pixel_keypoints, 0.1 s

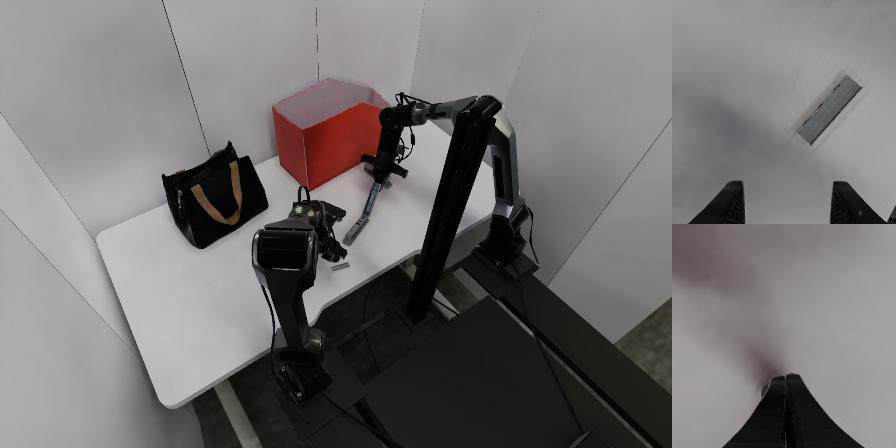R 131 -112 1270, -13 80 59, 84 40 -36, 0. L -30 77 1103, 13 46 88, 85 40 -34, 36. Camera 992, 0 -63 -78

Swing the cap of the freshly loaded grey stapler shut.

R546389460536441467541445467 L481514500499552499479536501
